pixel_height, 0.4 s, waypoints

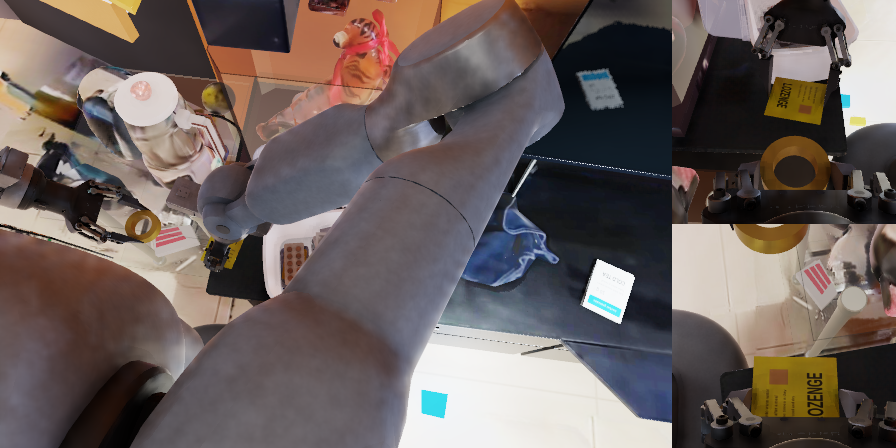R -220 828 271, -28 95 9, 30 0 95, 76. L -356 766 290, 68 73 -6, -9 0 -100, 60. Camera 908, 0 93 36, 100 0 0

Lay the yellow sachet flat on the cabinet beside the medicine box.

R231252025500500499497 L142226142500500500492
